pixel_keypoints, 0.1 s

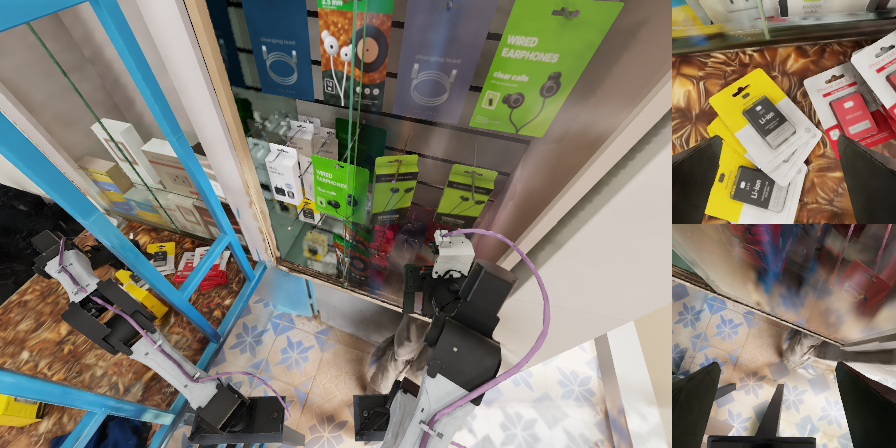R 192 134 607, -1 -30 95, 100 -3 0, 87. L -603 81 889, 30 -33 89, 93 32 -20, 87. Camera 866, -3 -62 -78

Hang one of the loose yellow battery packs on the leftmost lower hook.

R613650500 L271564543323546533298525533
